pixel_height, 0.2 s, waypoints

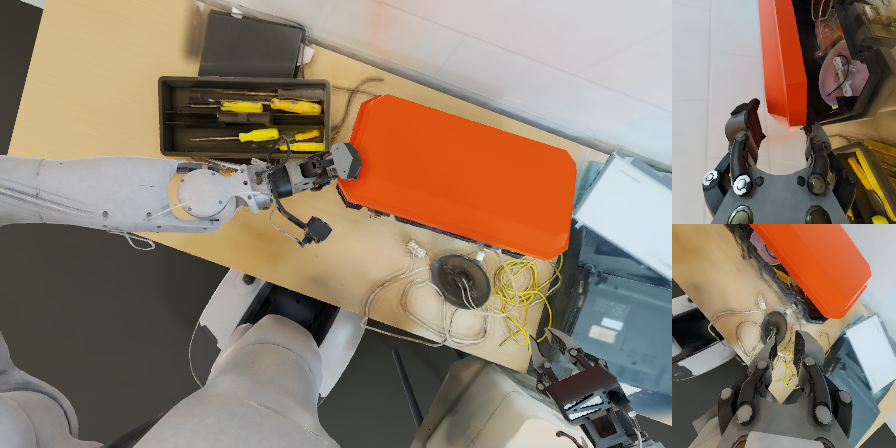R 313 469 -222, -26 74 62, 85 -14 52, 21. L 17 563 50, 94 25 23, -19 95 -25, 54. Camera 770, -1 100 -10, 100 1 0

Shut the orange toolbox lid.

R541337302500500500499 L349173194508503503501
